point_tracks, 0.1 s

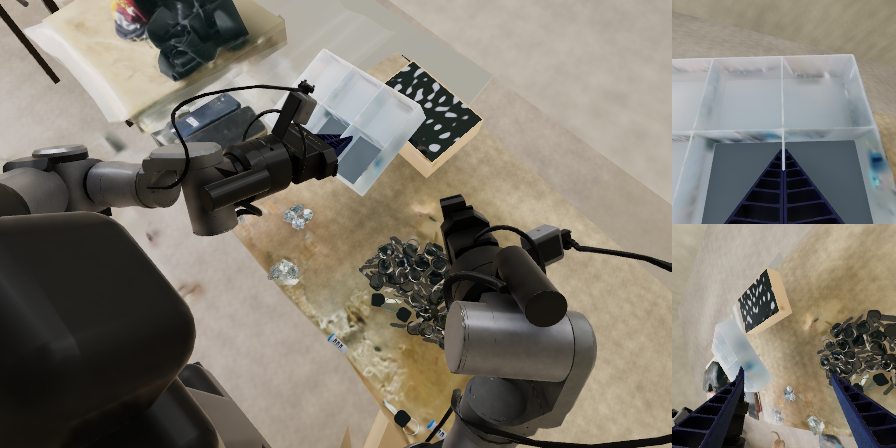R 165 10 761, 5 -37 93, 28 90 35, 86. L 20 -147 929, 73 -37 57, 67 55 -50, 2. Camera 958, 0 -35 -94
0: (468.5, 270.1, 0.650)
1: (445.7, 196.6, 0.743)
2: (461.1, 264.5, 0.780)
10: (293.1, 159.6, 0.860)
11: (352.0, 141.0, 0.923)
12: (343.3, 135.0, 0.934)

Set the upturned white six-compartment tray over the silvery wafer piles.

0: (452.2, 251.4, 0.636)
1: (431.3, 176.9, 0.726)
2: (436.8, 247.6, 0.767)
10: (280.1, 148.9, 0.851)
11: (342.8, 123.5, 0.900)
12: (335.1, 118.7, 0.911)
